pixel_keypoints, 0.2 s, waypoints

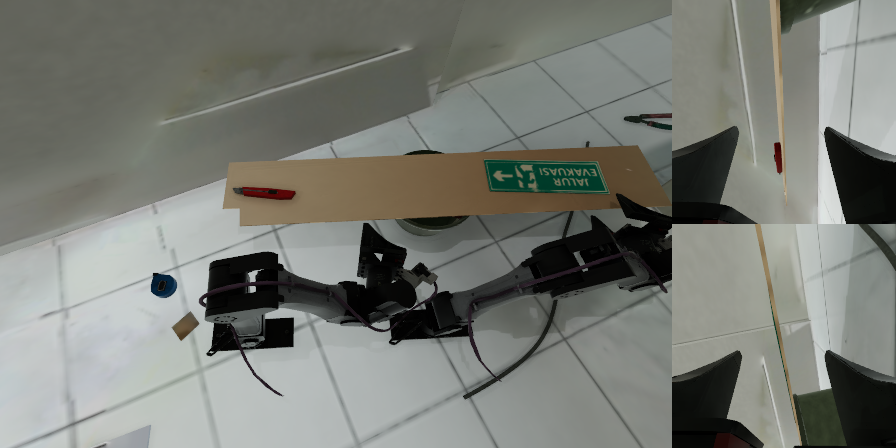R 687 -36 874, 18 -78 60, -10 59 80, 85. L 76 34 844, 14 -82 55, -1 56 83, 86. Camera 945, -2 -46 -89

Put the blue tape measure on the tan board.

R792535459796453462765499469 L516588457525534461517497451
